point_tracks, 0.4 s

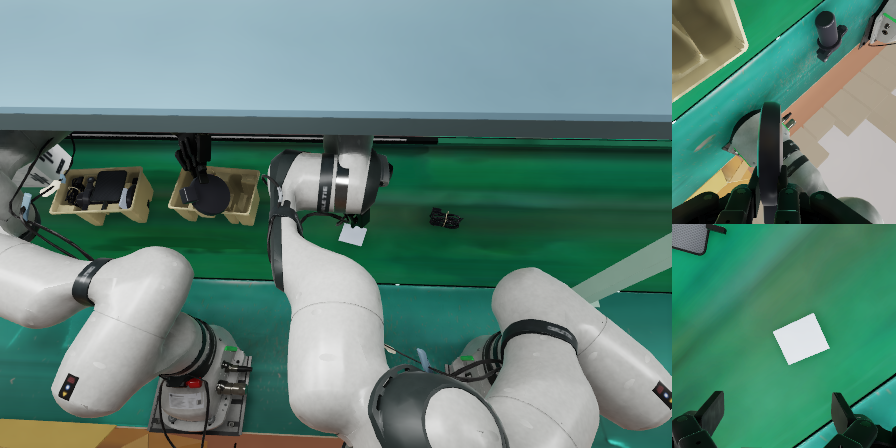R 11 -25 903, -3 43 90, 71 65 -28, 89. L -308 -101 839, 26 97 0, 70 -19 -68, 17. Camera 931, -3 -46 -89
0: (342.9, 188.4, 0.795)
1: (325.0, 199.8, 0.919)
2: (356.7, 228.3, 0.888)
10: (187.4, 128.5, 0.839)
11: (204.6, 177.2, 0.826)
12: (197.2, 181.6, 0.852)

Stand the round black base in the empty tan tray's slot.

0: (342.6, 188.3, 0.800)
1: (328.0, 200.7, 0.926)
2: (358.3, 229.2, 0.888)
10: (177.7, 127.1, 0.831)
11: (192.6, 179.6, 0.854)
12: (189.3, 179.6, 0.869)
